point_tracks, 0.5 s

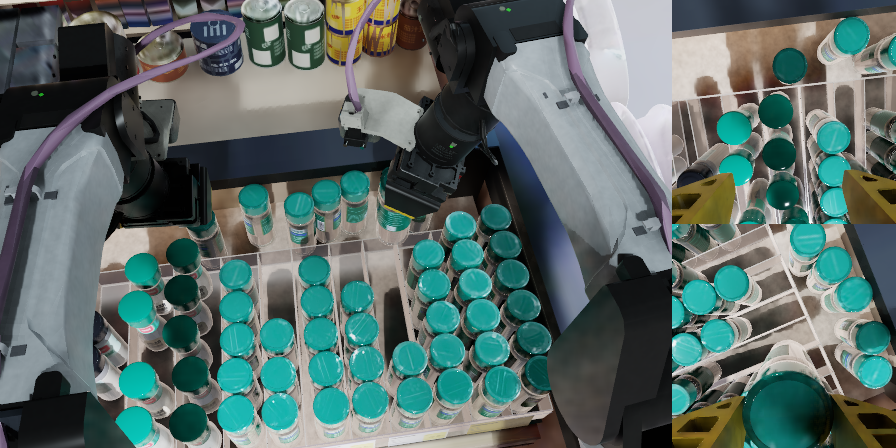R 73 -46 657, -32 41 86, 26 -83 49, 41. L -185 -15 641, -1 22 98, 100 -6 2, 56. Camera 801, 0 -51 -86
0: (456.5, 122.2, 0.554)
1: (396.8, 205.2, 0.642)
2: (408.3, 160.7, 0.672)
10: (125.9, 176.8, 0.524)
11: (199.0, 207.6, 0.642)
12: (127.6, 211.6, 0.640)

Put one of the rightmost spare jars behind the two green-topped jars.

0: (476.2, 156.7, 0.520)
1: (419.3, 250.6, 0.598)
2: (406.7, 211.3, 0.622)
10: (154.1, 165.9, 0.590)
11: (215.3, 200.1, 0.707)
12: (151.3, 203.5, 0.705)
